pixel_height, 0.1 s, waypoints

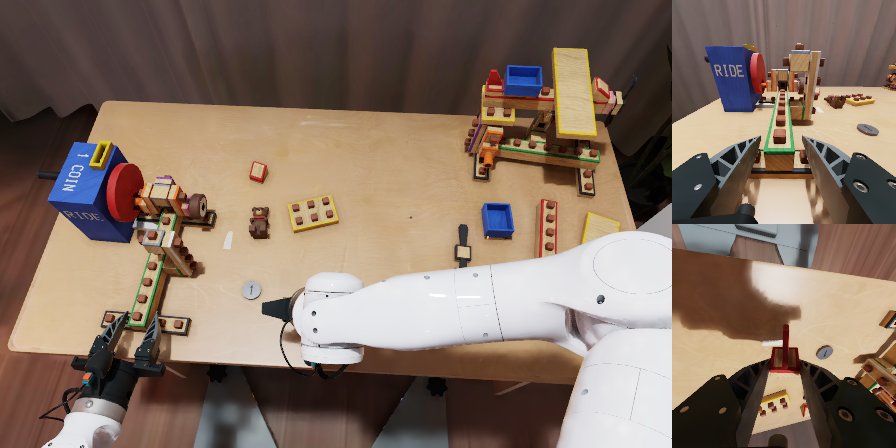R -61 769 245, -24 90 36, -97 -23 -5, 30. L -350 788 226, 7 26 96, 100 0 -7, 49. Camera 829, 0 88 47, 100 0 0

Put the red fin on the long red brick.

R312299064496507507470 L139320041500501500501
